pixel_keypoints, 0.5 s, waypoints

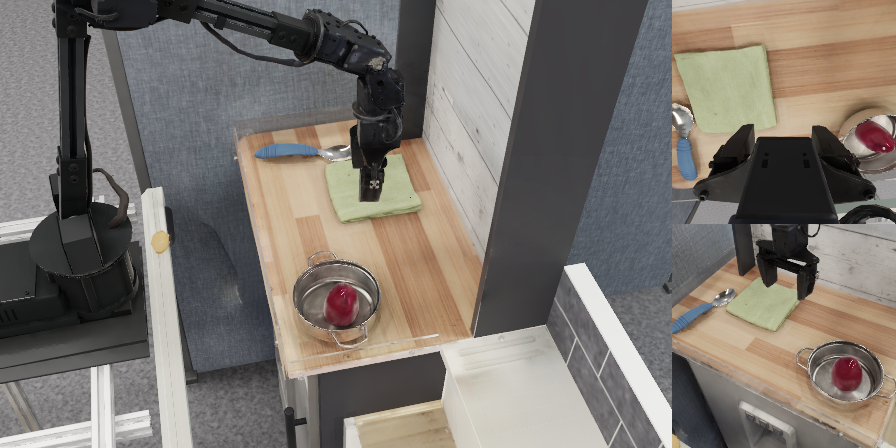R 34 -55 917, -2 72 69, 11 69 -72, 56. Camera 702, 0 -70 -72

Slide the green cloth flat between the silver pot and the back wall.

R550333552537422546552483551
